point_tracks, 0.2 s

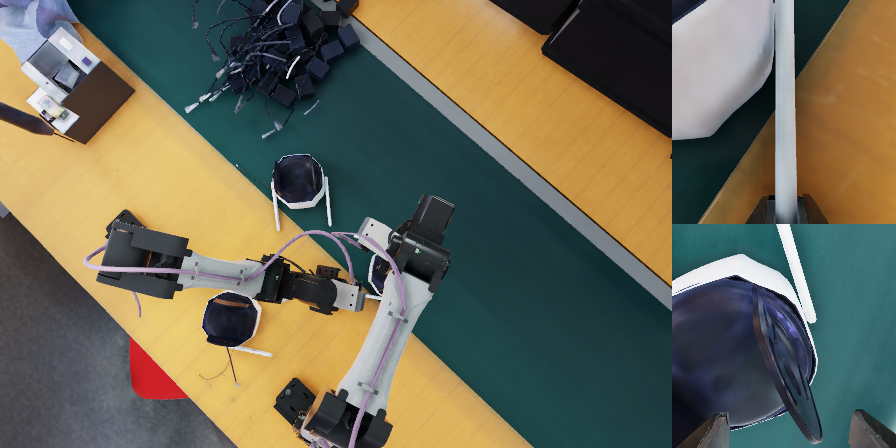R 132 61 822, 5 5 100, 48 -88 1, 45. L 32 160 946, 70 21 69, -18 98 -11, 7. Camera 983, -2 -12 -99
0: (408.7, 255.9, 0.702)
1: (393.5, 268.0, 0.822)
2: (408.9, 240.0, 0.823)
10: (311.8, 287.6, 0.864)
11: (348.7, 298.4, 0.945)
12: (350.8, 286.8, 0.948)

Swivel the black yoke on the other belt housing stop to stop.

0: (409.0, 273.4, 0.682)
1: (387.6, 273.8, 0.804)
2: (417.5, 258.9, 0.800)
10: (311.7, 286.1, 0.865)
11: (348.8, 296.1, 0.946)
12: (350.5, 285.8, 0.949)
